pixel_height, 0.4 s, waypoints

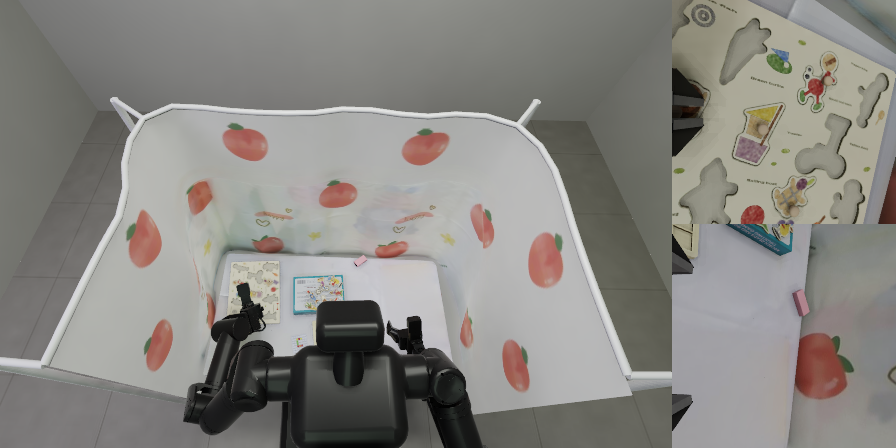R 266 1353 365, -13 59 80, 99 1 15, 86. L -331 1472 450, -16 87 46, 95 0 32, 10. Camera 1499, 1 86 51, 100 -1 0

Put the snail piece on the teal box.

R401321146500500500501 L254305055499506500494
